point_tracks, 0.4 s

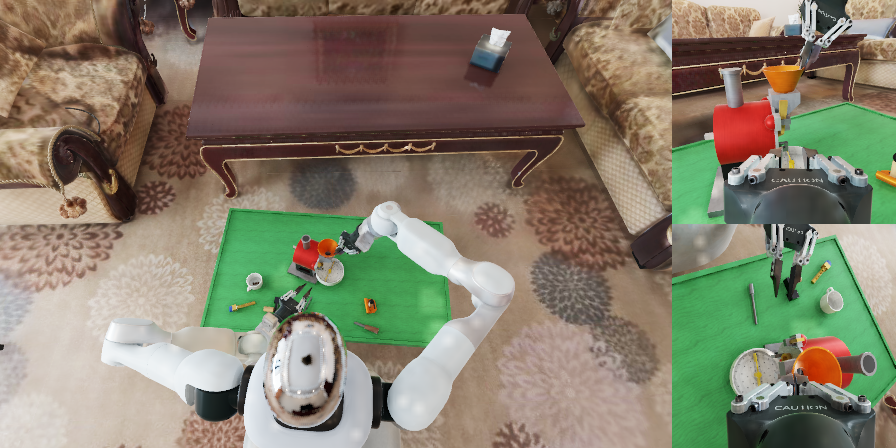R -2 106 1347, -53 41 74, -73 -67 -14, 4. L -103 231 1354, 54 -54 65, 82 52 -24, 25. Camera 1651, 2 -51 -86
0: (354.1, 240.6, 1.258)
1: (337.8, 255.2, 1.348)
2: (333.1, 251.0, 1.345)
10: (287.4, 309.7, 1.276)
11: (312.7, 290.7, 1.349)
12: (302.9, 283.7, 1.360)

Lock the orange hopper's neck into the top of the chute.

0: (352.1, 246.5, 1.246)
1: (335.8, 257.1, 1.343)
2: (332.6, 252.6, 1.342)
10: (287.3, 309.7, 1.276)
11: (312.8, 290.7, 1.349)
12: (302.9, 283.7, 1.360)
